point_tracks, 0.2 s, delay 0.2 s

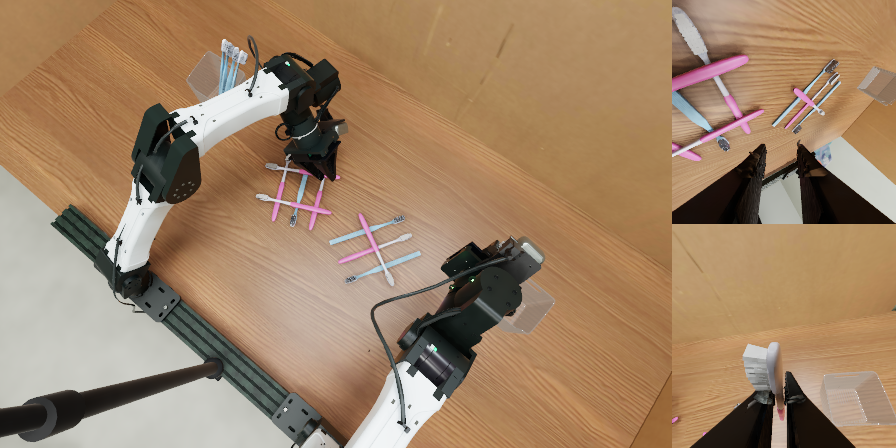R 259 41 680, 56 -54 63, 72 69 -5, 5. L -21 -103 890, 37 70 62, 79 11 -60, 30. Camera 946, 1 -26 -97
0: (469.5, 297.1, 0.604)
1: (490.4, 243.8, 0.681)
2: (501.7, 254.4, 0.680)
10: (302.7, 127.6, 0.816)
11: (335.5, 175.6, 0.875)
12: (317.2, 174.6, 0.905)

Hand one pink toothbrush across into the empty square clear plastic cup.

0: (515.4, 302.4, 0.586)
1: (525.7, 252.6, 0.673)
2: (535.7, 260.9, 0.671)
10: (299.7, 130.7, 0.795)
11: (329.4, 179.2, 0.865)
12: (312.6, 173.2, 0.895)
